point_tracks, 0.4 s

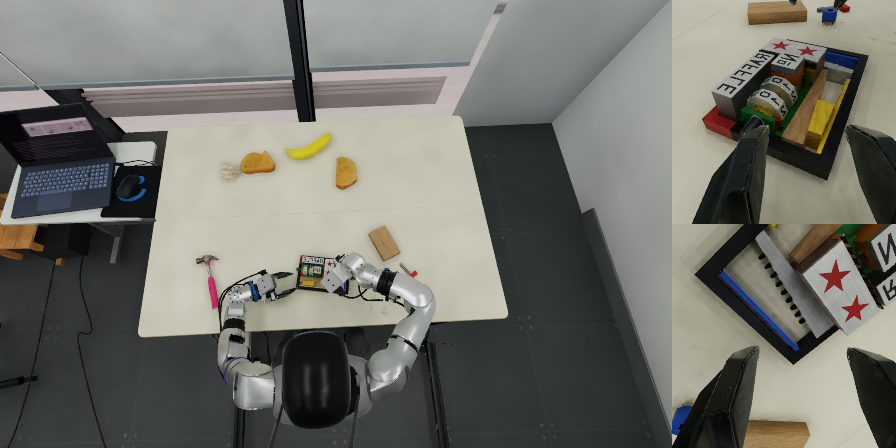R 21 142 1041, -17 23 96, -68 -73 5, 52. L -139 183 1054, 91 -21 37, 34 88 -33, 44. Camera 1104, 0 -35 -94
0: (350.9, 265.2, 0.926)
1: (350.7, 277.8, 1.039)
2: (335.0, 260.8, 1.043)
10: (254.3, 292.6, 1.010)
11: (295.1, 291.4, 1.044)
12: (289.1, 272.3, 1.065)

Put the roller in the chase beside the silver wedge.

0: (365.5, 268.8, 0.925)
1: (356.1, 281.5, 1.036)
2: (346.7, 260.4, 1.040)
10: (254.3, 292.6, 1.010)
11: (295.2, 291.5, 1.043)
12: (289.1, 272.2, 1.065)
